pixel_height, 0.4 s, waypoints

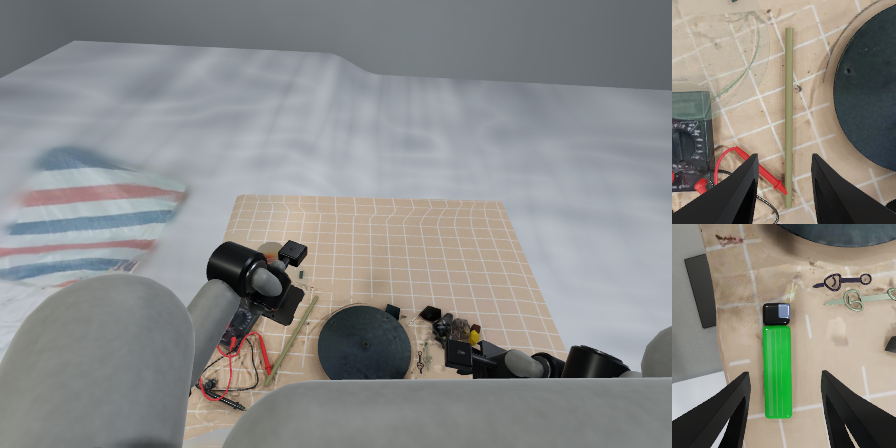R 246 679 217, -42 91 9, 22 1 98, 45. L -104 599 337, 13 95 29, 91 0 -42, 33. Base. Camera 738, 0 73 69, 100 0 0

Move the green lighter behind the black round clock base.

R466385046503500497501 L285308139500500500501 B500500500
